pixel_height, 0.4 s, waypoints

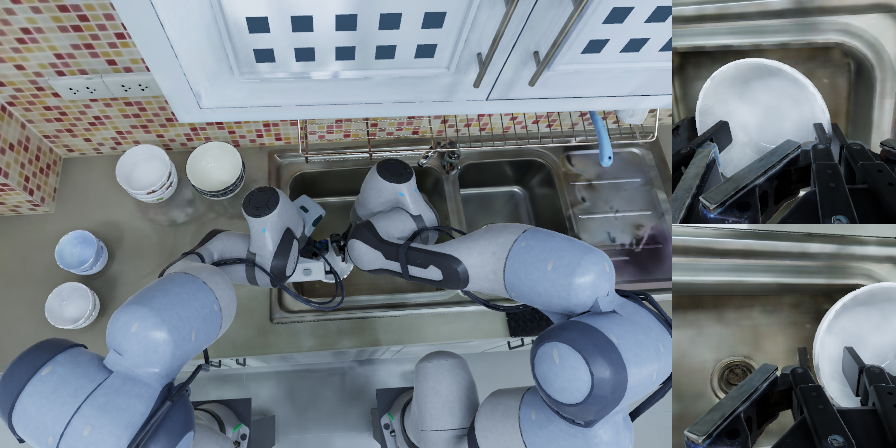R 36 1082 325, -21 96 -19, -97 -22 -6, 32. L -65 1084 319, 20 98 -2, -98 20 -4, 8. Camera 1210, 0 93 35, 100 0 0

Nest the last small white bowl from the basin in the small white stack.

R355250165500500500499 L309262115500500500493
